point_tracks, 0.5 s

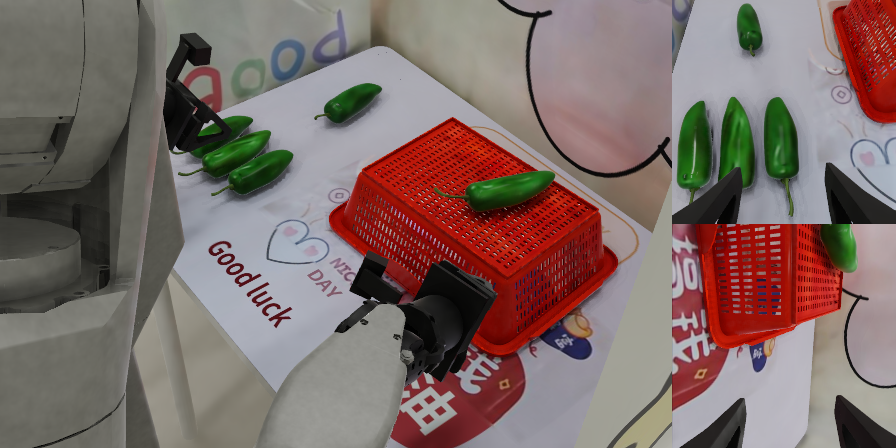R 148 89 932, 52 -11 84, 39 -85 -35, 53. L -168 -138 1180, 64 13 76, 58 57 -58, 50. Base. Head 0 62. Camera 870, 0 -72 -70
0: (423.5, 329.6, 0.831)
1: (457.2, 333.3, 0.945)
2: (487.3, 278.4, 0.919)
10: (142.7, 103.0, 1.089)
11: (226.4, 136.4, 1.160)
12: (200.9, 110.8, 1.201)
base: (0.000, 0.000, 0.000)
head: (0.000, 1.074)

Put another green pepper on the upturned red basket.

0: (423.5, 329.5, 0.831)
1: (457.2, 333.6, 0.945)
2: (487.6, 277.6, 0.919)
10: (182.6, 118.4, 1.143)
11: (256.5, 150.4, 1.221)
12: (227.9, 127.0, 1.260)
head: (0.000, 1.072)
